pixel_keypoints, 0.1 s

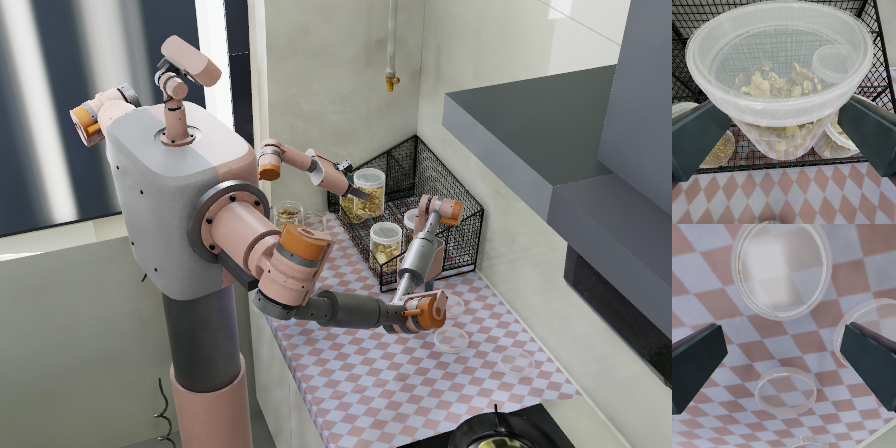R 207 197 1992, 0 83 56, 69 -41 59, 78. L 63 -98 2140, 78 33 52, 30 54 -79, 76. Camera 1354, 0 -83 -56

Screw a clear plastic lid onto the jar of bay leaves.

R584561500568631499594603501 L489431515529466518517441514
